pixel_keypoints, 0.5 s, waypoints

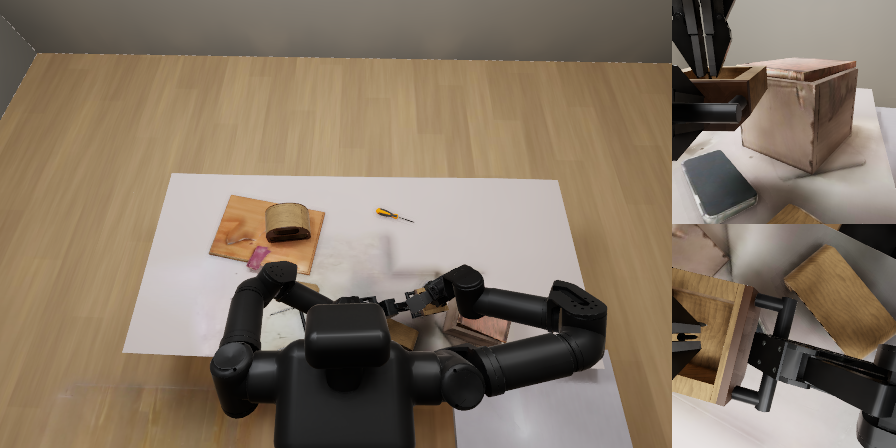R 333 260 1196, 1 40 92, -46 -81 36, 6. L 266 290 1217, 93 -5 38, -31 45 84, 14. Camera 1375, -2 -40 -92

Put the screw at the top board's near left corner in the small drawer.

R604600504597618501591603506 L545629500573622495575620505
